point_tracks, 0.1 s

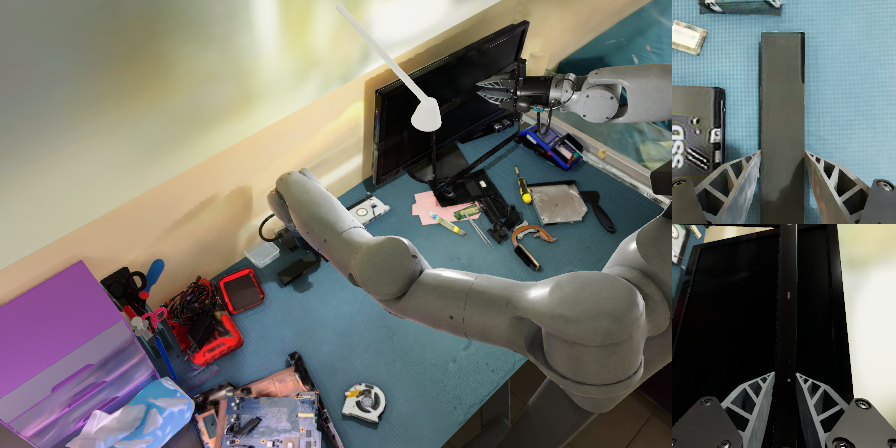R 331 -309 1246, -89 -18 42, -15 -75 -64, 16. L -50 76 1280, 12 50 86, 64 63 -45, 36. Camera 1063, 0 -62 -78
0: (536.2, 92.7, 1.195)
1: (481.2, 95.4, 1.257)
2: (481.5, 81.1, 1.234)
10: (306.5, 231.6, 1.177)
11: (322.2, 264.5, 1.267)
12: (307.5, 248.9, 1.292)

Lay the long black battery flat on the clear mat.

0: (536.2, 92.7, 1.195)
1: (481.2, 92.3, 1.252)
2: (481.4, 84.3, 1.239)
10: (307.5, 228.8, 1.157)
11: (318.7, 257.2, 1.256)
12: (313.4, 251.6, 1.265)
